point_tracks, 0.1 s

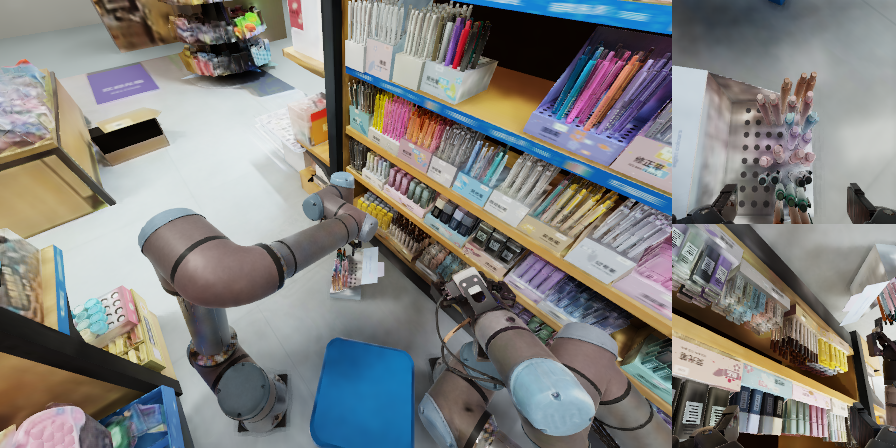R 286 120 605, 6 -33 94, -100 3 7, 88. L 19 113 988, 0 82 57, -99 -7 10, 86. Camera 966, -3 -65 -76
0: (482.4, 307.9, 0.492)
1: (481.8, 274.9, 0.601)
2: (434.5, 275.6, 0.609)
10: (341.5, 228.1, 0.920)
11: (327.3, 252.5, 0.993)
12: (354.9, 254.7, 0.983)

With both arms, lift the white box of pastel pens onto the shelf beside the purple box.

10: (341.8, 229.7, 0.925)
11: (327.6, 253.9, 0.998)
12: (355.2, 256.2, 0.987)
